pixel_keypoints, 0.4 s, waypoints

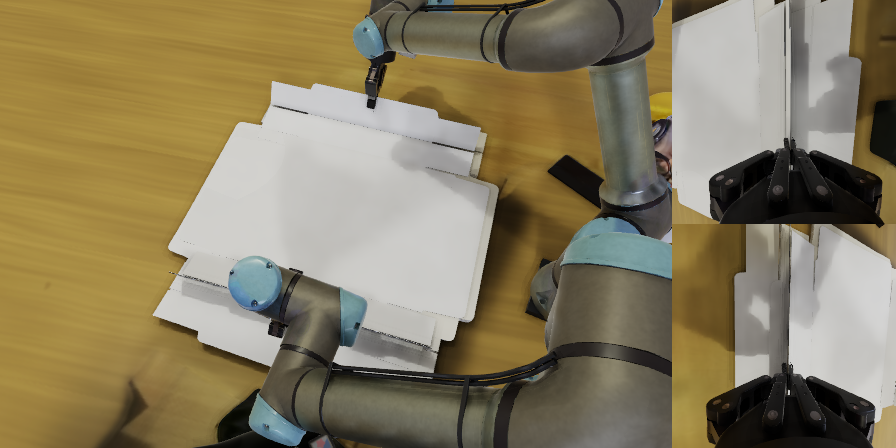R 89 -301 1351, -11 80 59, -28 55 -79, 3. L -84 162 1051, 9 27 96, -29 93 -23, 3. Camera 1070, 0 -53 -85

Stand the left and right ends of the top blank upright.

R545247451538313461537318466 L457579478463610477467598477
